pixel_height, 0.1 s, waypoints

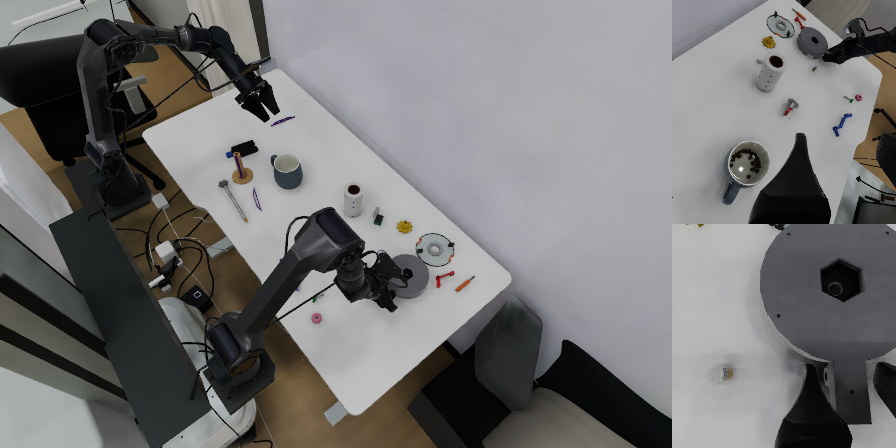R 140 1067 484, 46 83 32, 58 -1 -81, 46. L -173 785 865, 60 63 -49, -33 -37 -87, 54. Camera 1095, 0 84 55, 100 0 0

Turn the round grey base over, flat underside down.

R386290027500500500496 L270113309500500499501
